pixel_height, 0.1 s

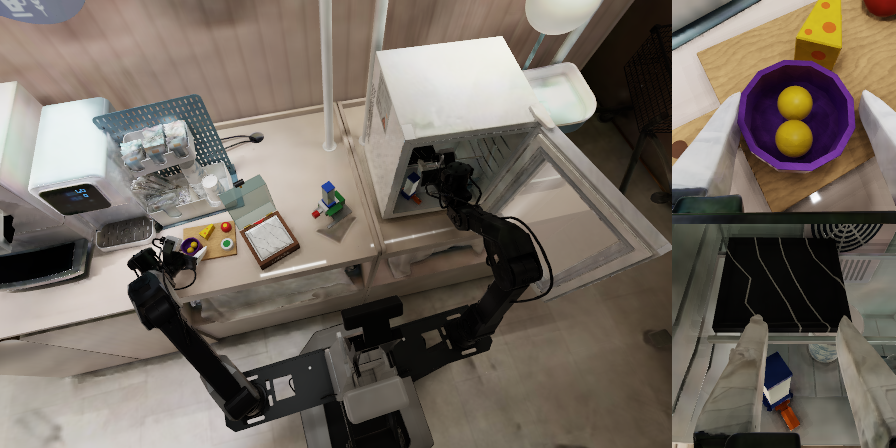R 283 877 632, -16 37 91, 98 -1 18, 41. L -486 1102 441, 25 53 81, 96 0 -30, 75. Camera 1136, 0 90 43, 100 0 0

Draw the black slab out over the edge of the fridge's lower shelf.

R428161257498501500499 L193247035500500500501
